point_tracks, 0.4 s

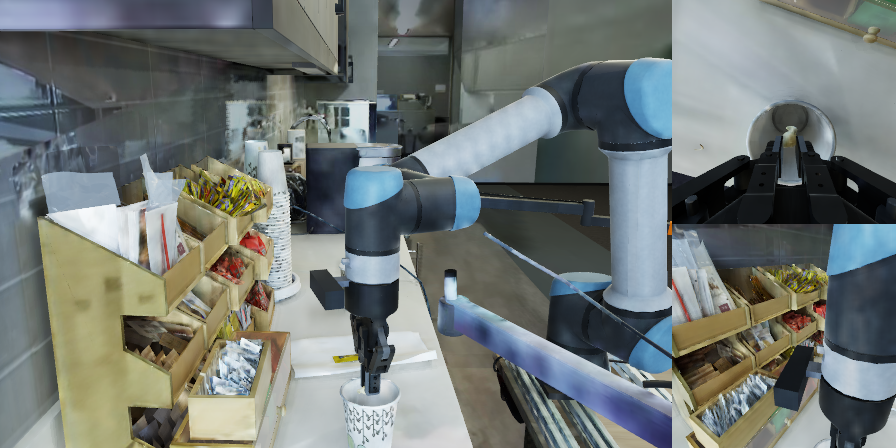R 50 222 819, 0 97 23, -26 -23 94, 13. Camera 542, 0 -97 -23
0: (371.5, 300.0, 0.791)
1: (374.2, 384.0, 0.803)
2: (366.8, 373.0, 0.834)

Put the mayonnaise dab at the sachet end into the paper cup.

0: (370.9, 325.0, 0.801)
1: (373.7, 407.7, 0.813)
2: (366.4, 395.8, 0.845)
